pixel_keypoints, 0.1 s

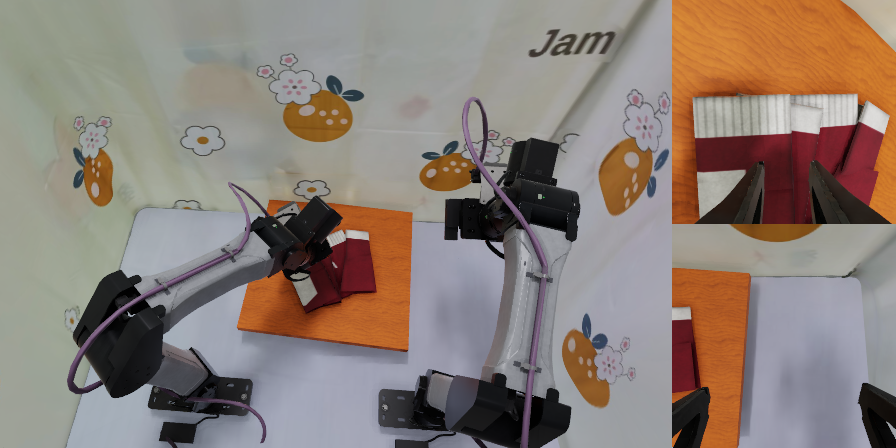R 252 0 732, -1 7 100, 100 5 0, 90. L -57 56 866, 9 6 99, 88 -48 -6, 26. Camera 916, 2 -52 -85

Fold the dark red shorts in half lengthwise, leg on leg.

L467544522485537519469550519
